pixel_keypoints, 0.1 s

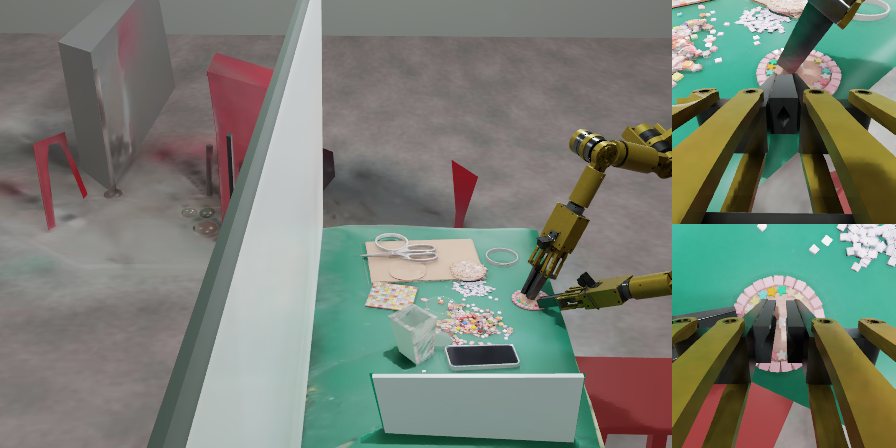R 476 165 2059, -40 87 27, -37 -43 82, 9. L 504 188 2022, -62 19 76, 69 -33 64, 0. Camera 1117, 0 -89 -46

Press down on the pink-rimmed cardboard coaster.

R715537500695603501689597498 L748608500709614500704619500
